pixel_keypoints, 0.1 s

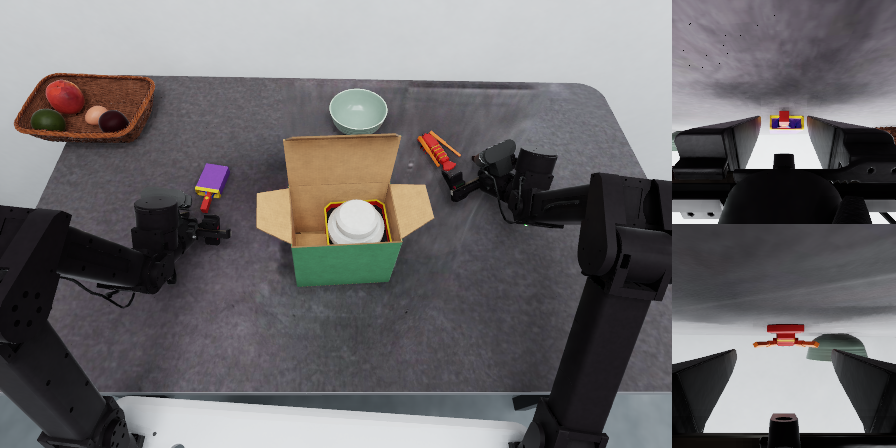R 278 -127 894, -46 -43 78, -87 41 -28, 85. L -279 -13 818, 6 -35 93, -100 -10 2, 51. Camera 717, 3 -53 -85

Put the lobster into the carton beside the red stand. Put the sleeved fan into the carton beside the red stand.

R665443500642402501604429499 L339520495349480493379485493
